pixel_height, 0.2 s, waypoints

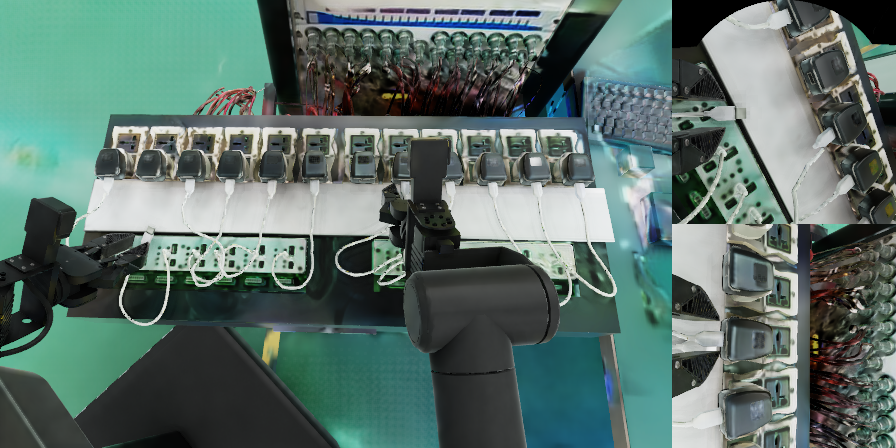R 115 666 302, -1 74 67, 100 0 1, 29. L -332 702 223, 29 77 57, 88 1 -47, 27. Camera 724, 0 94 35, 100 0 0

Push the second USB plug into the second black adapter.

R408193058500500500501 L140244014500500500501
